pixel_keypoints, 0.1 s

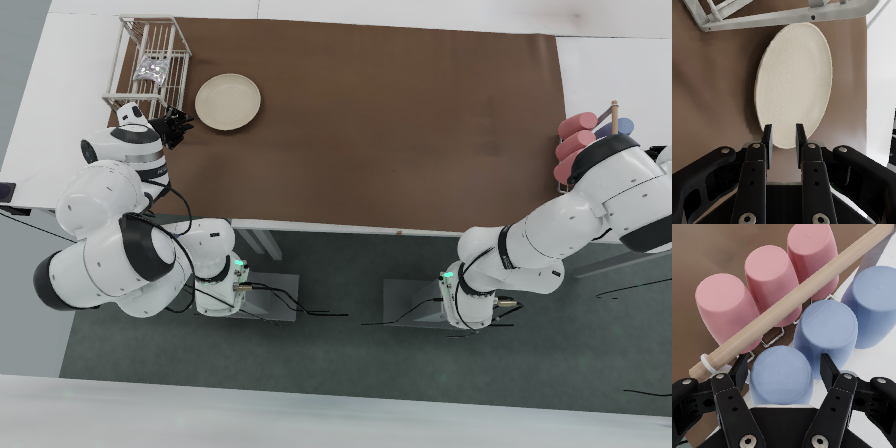R 837 -179 1120, -42 -16 89, 78 -57 26, 71. L -455 -315 1189, 38 -43 82, 32 -77 -55, 23. Camera 1168, 0 -30 -95

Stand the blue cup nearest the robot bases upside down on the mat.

R834410500779416505789401495 L325362500356330490352367509
